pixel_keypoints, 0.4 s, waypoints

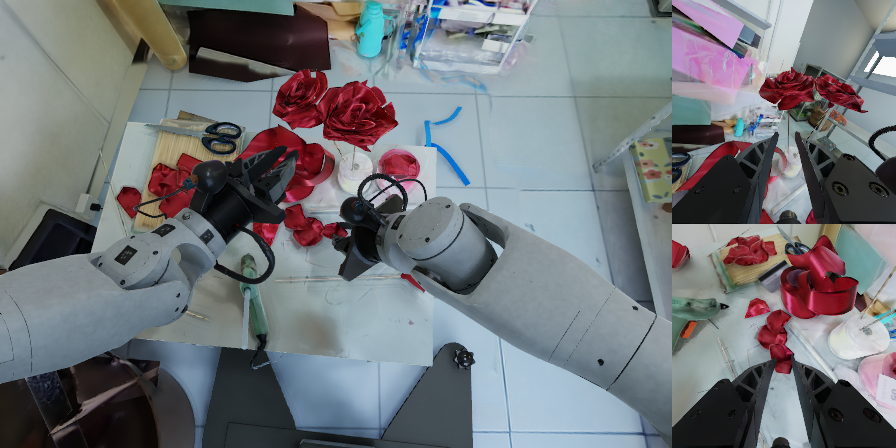R 5 12 716, -48 -5 88, 56 -79 26, 25. L -73 -103 627, 59 -67 45, 79 38 -48, 28. Camera 734, 1 -32 -95

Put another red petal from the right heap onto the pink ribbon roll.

R560489476510498481524470479 L404474504474402502447386506
